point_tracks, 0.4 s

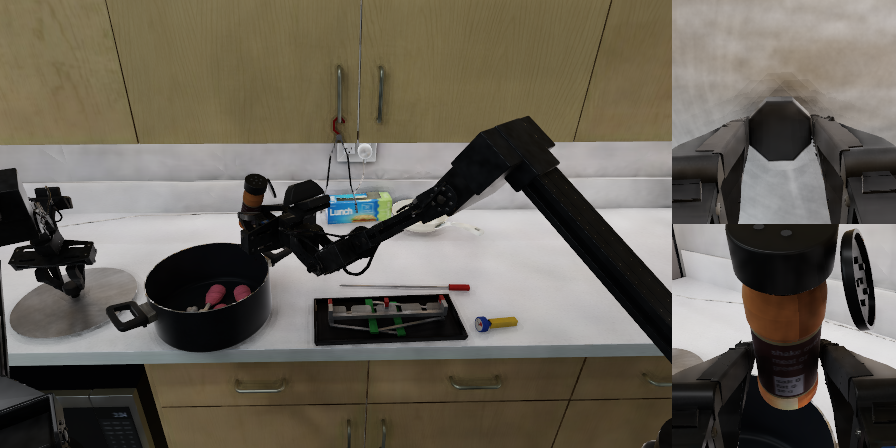R -162 -21 806, -69 -40 61, 72 -30 62, 37. L -571 133 909, -4 68 74, 99 -7 12, 34. Camera 591, 0 -88 -47
0: (290.3, 239.2, 0.733)
1: (238.4, 217.2, 0.788)
2: (263.8, 208.7, 0.824)
10: (45.9, 250.3, 0.821)
11: (85.2, 284.2, 0.913)
12: (58.5, 286.5, 0.906)

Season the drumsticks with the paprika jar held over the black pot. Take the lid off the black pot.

0: (263.2, 234.5, 0.718)
1: (217.3, 210.3, 0.778)
2: (226.5, 207.0, 0.791)
10: (45.9, 250.3, 0.821)
11: (76.8, 284.9, 0.911)
12: (66.9, 285.8, 0.908)
